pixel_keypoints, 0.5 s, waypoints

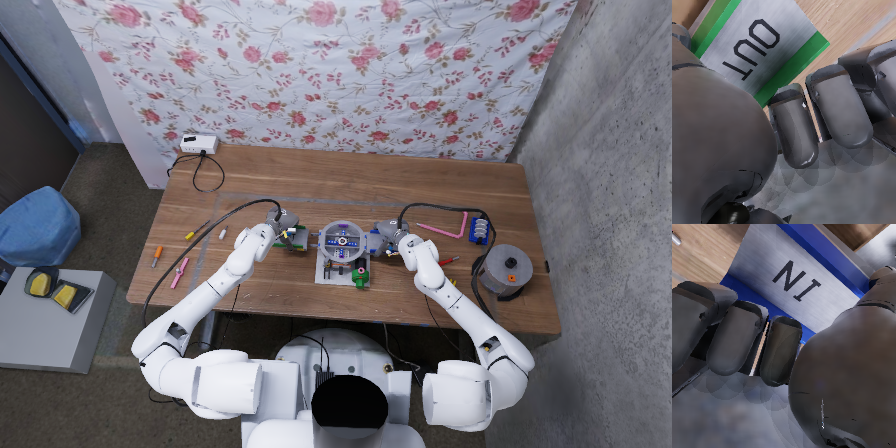R 148 69 1326, -2 52 85, -6 85 -52, 77, tips -70 -121 229, -69 -217 230, -21 -142 134, -1 -145 130, 17 -145 120. L -161 48 1324, -23 49 84, 8 -85 52, 78, tips -88 124 216, -90 221 214, -35 150 115, -15 151 116, 7 157 113. Camera 1264, 2 -51 -86

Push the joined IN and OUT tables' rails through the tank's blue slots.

R546503500542520492542541509t500500500i500500500r500500500 L463496501459512493457532510t501500500i500500500
